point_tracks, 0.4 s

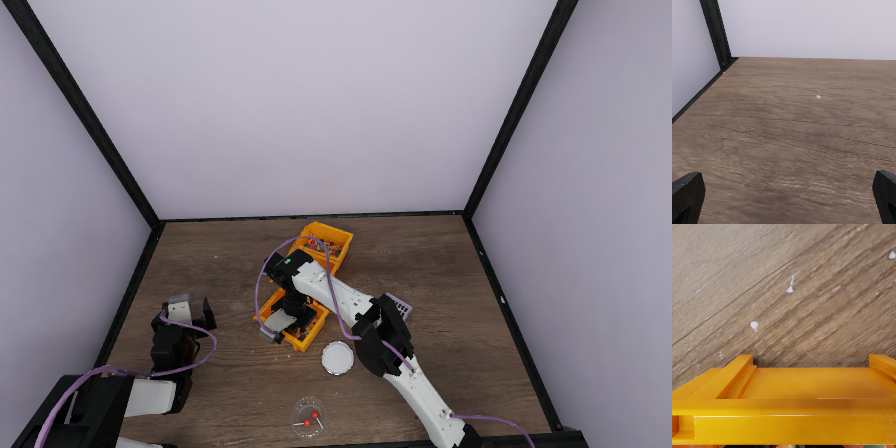R -121 290 846, -16 84 52, -84 -40 37, 9. L -394 217 838, -26 -55 79, 96 -15 22, 87. Camera 873, 1 -66 -75
0: (295.4, 300.3, 0.784)
1: (295.3, 335.1, 0.841)
2: (286.7, 329.3, 0.852)
10: (182.0, 344.2, 0.743)
11: (208.9, 301.6, 0.850)
12: (165.7, 309.9, 0.826)

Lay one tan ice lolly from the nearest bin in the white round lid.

0: (296.1, 301.8, 0.789)
1: (297.1, 336.5, 0.845)
2: (288.6, 331.0, 0.857)
10: (181.9, 344.2, 0.743)
11: (208.9, 301.6, 0.850)
12: (165.6, 309.9, 0.826)
